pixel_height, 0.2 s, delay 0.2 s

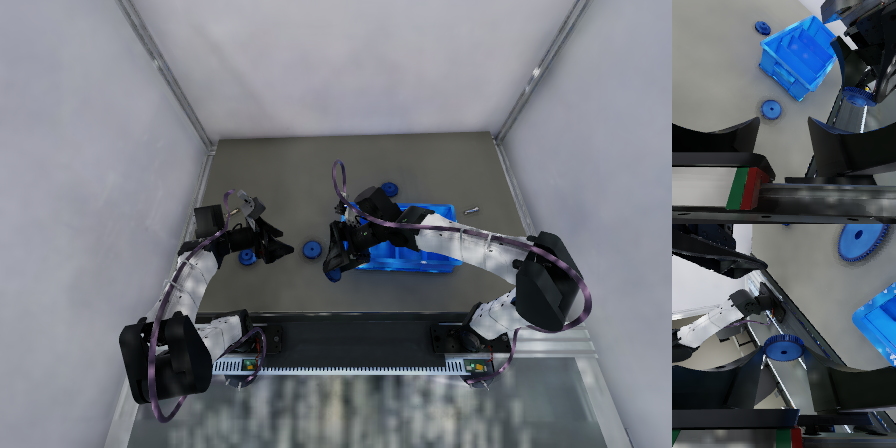R -34 682 256, -80 58 -13, 53 79 29, 61. L -175 706 343, 86 34 39, 50 -37 -78, 75. Camera 855, -4 87 48, 100 4 0

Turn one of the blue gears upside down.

R333276126513485454459 L268231132469472515501
